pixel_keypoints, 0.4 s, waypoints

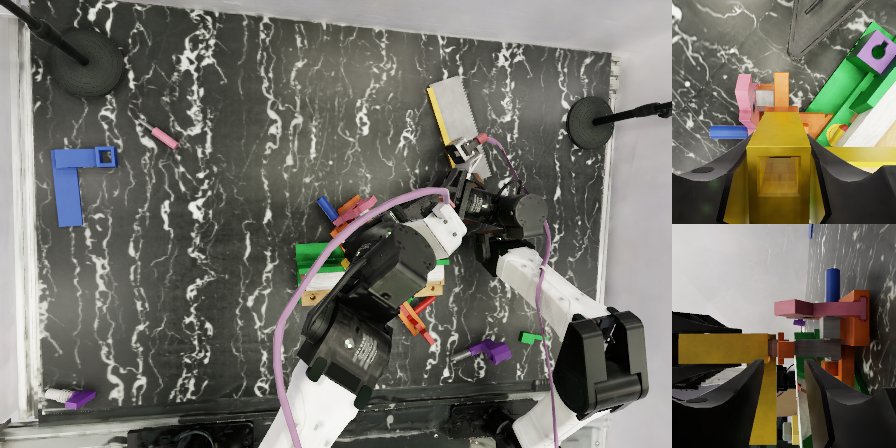R 125 -26 671, -96 -22 -18, -17 -7 98, 32. L 66 17 599, 37 -45 81, 60 78 16, 30. Camera 723, 18 6 -98

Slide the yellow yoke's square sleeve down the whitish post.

R632500499576479500566477500 L515578523543522515537508524
